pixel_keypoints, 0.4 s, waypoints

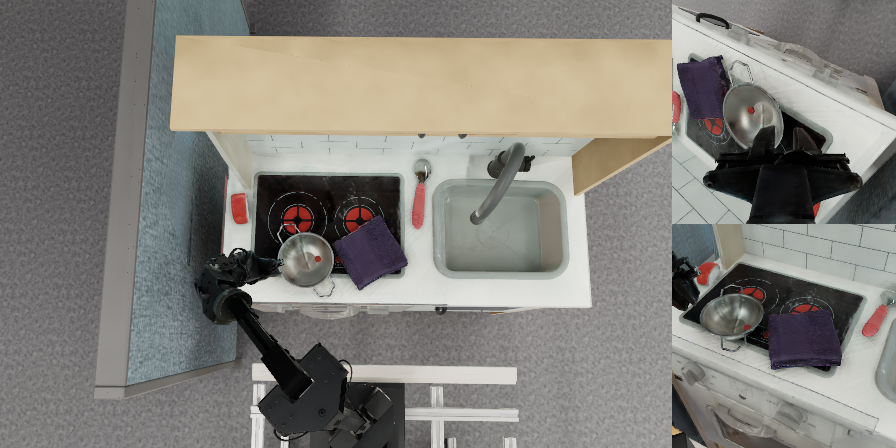R -113 80 999, 43 0 90, -83 40 40, 22. Camera 1120, -1 -19 -98

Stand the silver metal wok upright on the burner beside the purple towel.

R407577534454563533437575530
